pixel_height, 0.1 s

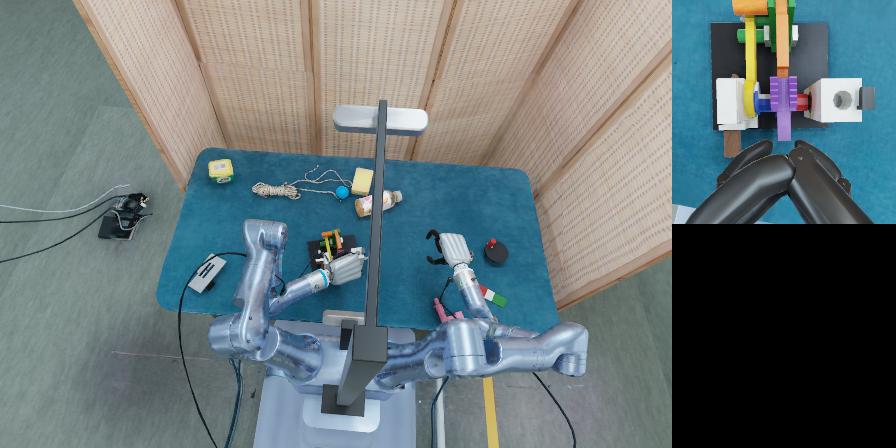R 315 1109 509, -78 59 22, -1 -36 93, 53, tips -36 94 120, -52 134 137, -52 87 95, -55 85 65, -70 83 53. L 46 1165 475, -2 95 31, 99 -3 17, 19, tips 20 101 112, 44 113 136, 38 76 82, 48 74 63, 62 70 51. Camera 1297, 2 88 47, 100 -2 0

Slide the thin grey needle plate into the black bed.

R429249188500500500505t500500500i500500500 L340264134499499501528t502498504i501507502l500500500
